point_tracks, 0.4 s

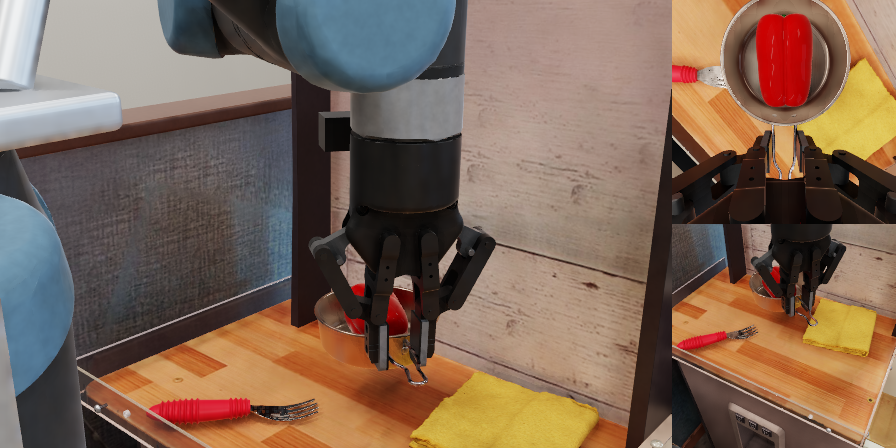R 46 85 594, 0 95 31, 98 -6 20, 21. Camera 354, 0 -95 -31
0: (404.3, 180.9, 0.558)
1: (372.3, 342.6, 0.590)
2: (426.7, 337.6, 0.598)

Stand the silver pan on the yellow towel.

0: (519.6, 215.4, 0.512)
1: (492.7, 383.6, 0.551)
2: (523.0, 387.0, 0.547)
